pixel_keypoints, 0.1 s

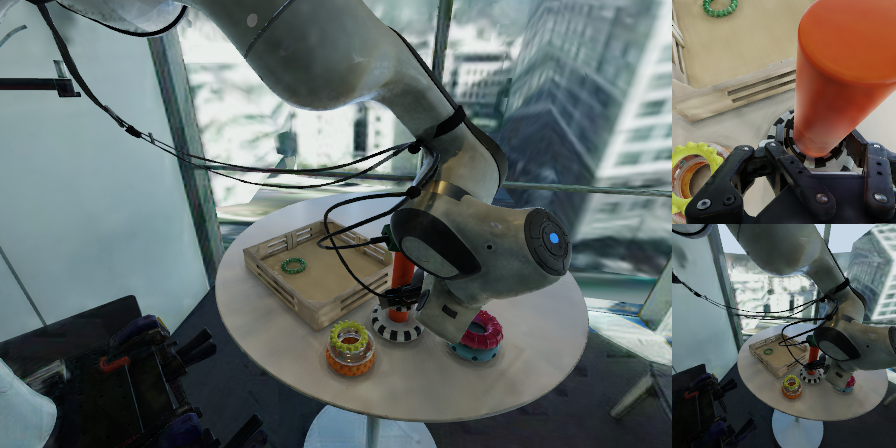R 126 146 621, -25 37 89, 94 -13 32, 61. Camera 489, 0 -88 -47

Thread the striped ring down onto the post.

R596606512553628517578617503
